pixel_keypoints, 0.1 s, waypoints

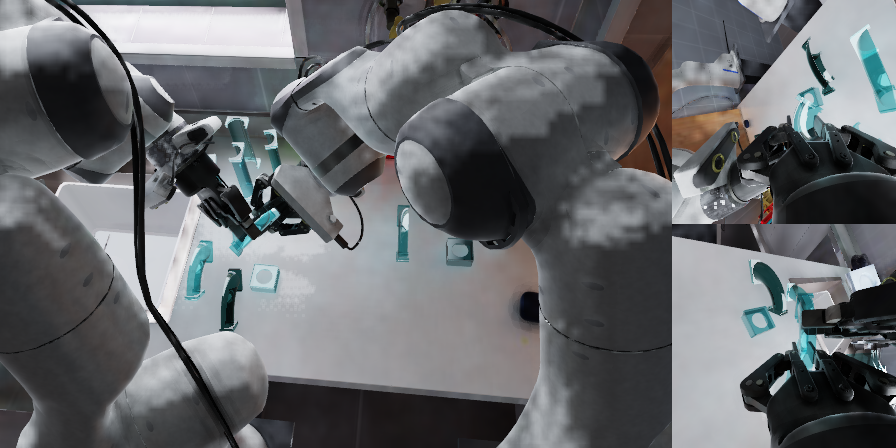R -145 4 1007, -69 51 51, -67 -72 -18, 23. L -157 17 966, 60 74 30, -54 11 83, 44. Camera 1117, -6 -53 -84

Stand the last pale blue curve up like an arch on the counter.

R465451500426509498419498502 L368439501405518506421512496
